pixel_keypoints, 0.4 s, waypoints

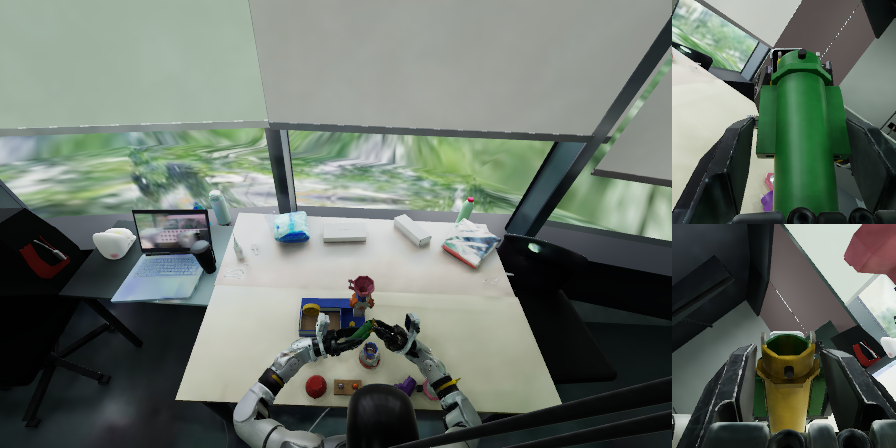R 106 287 838, -82 -55 -18, -9 -20 98, 36. L 64 310 840, 96 -27 2, 8 21 -97, 49. Camera 1016, 0 -70 -71

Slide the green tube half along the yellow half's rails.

R571683501539660507536647497 L485679500526665526525657475
